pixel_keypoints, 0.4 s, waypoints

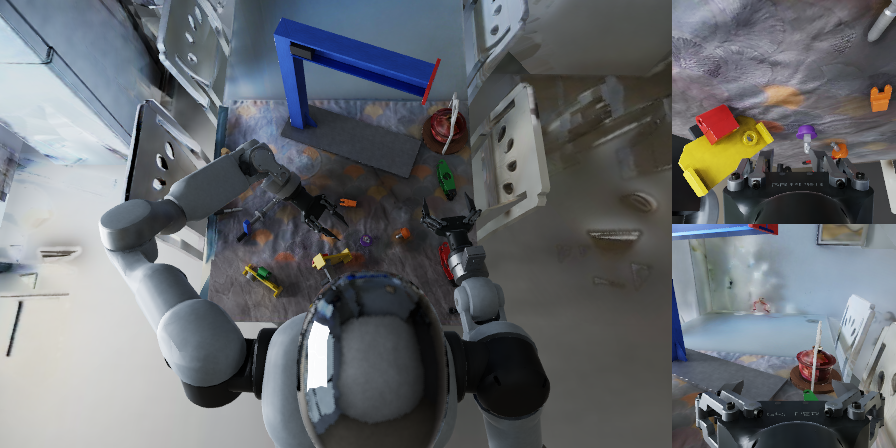R 274 -77 1135, -11 -82 55, 99 -12 2, 102. L 14 21 1212, 71 59 37, 52 -81 28, 44. Camera 1217, -1 -31 -95

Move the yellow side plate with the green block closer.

L422501421459524451443557450
